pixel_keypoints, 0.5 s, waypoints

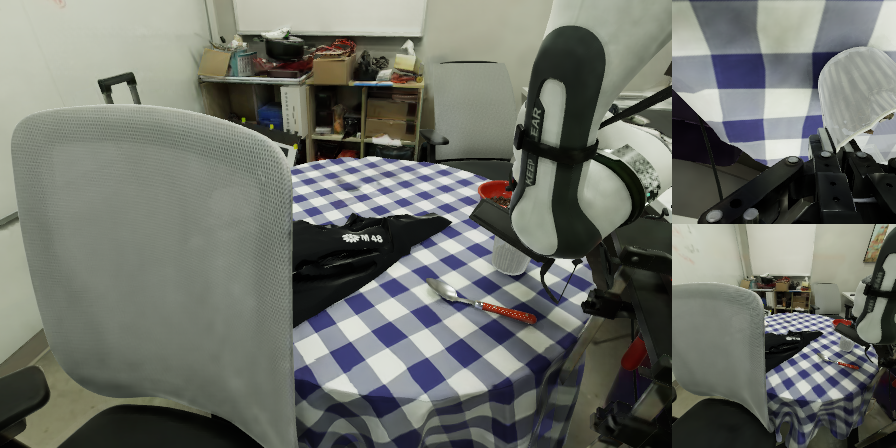R 383 42 679, 34 57 75, -55 -52 65, 6. Camera 470, 0 -85 -53

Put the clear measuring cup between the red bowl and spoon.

R704478497713548481683520515
